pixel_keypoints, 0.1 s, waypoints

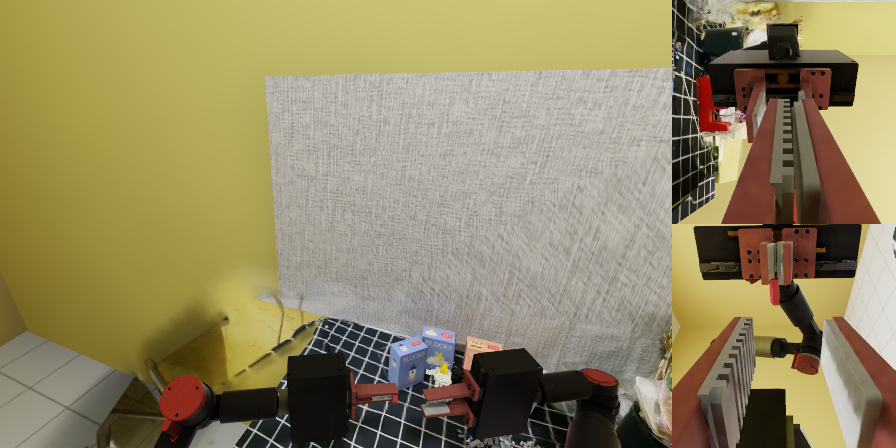R 150 280 501, -99 6 -12, 1 93 38, 25. L 84 269 514, 99 -4 10, 0 -92 -38, 1. Base. Camera 663, 0 -92 -38

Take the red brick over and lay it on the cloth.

R667750498598746497595780500 L478760502552744502552755498 B500500500
